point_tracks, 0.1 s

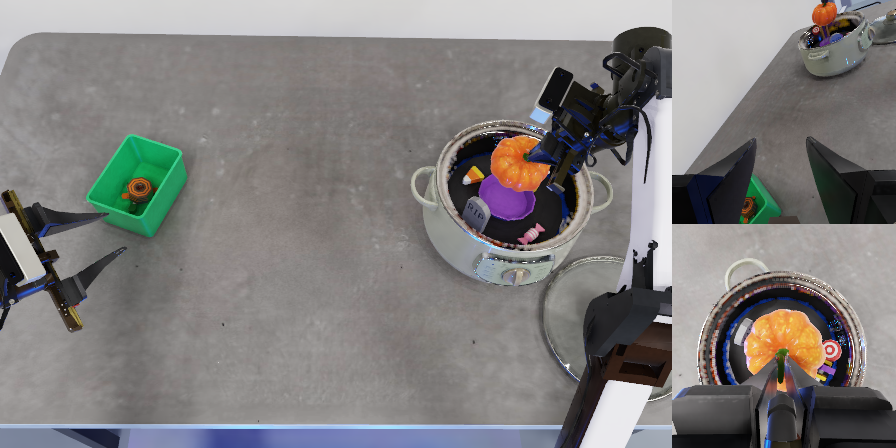R 273 -94 826, -37 20 91, 49 -79 37, 5. L -266 13 705, 70 -36 62, 45 89 2, 42. Camera 904, 1 -48 -88
0: (604.6, 124.8, 0.717)
1: (533.4, 162.3, 0.822)
2: (540.3, 148.4, 0.831)
10: (-0.4, 278.7, 0.631)
11: (119.2, 259.1, 0.706)
12: (94.8, 211.3, 0.704)

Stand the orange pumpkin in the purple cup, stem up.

0: (601.1, 126.3, 0.724)
1: (532.2, 163.8, 0.829)
2: (537.6, 153.1, 0.837)
10: (-0.4, 278.7, 0.631)
11: (119.4, 259.4, 0.706)
12: (94.6, 211.0, 0.704)
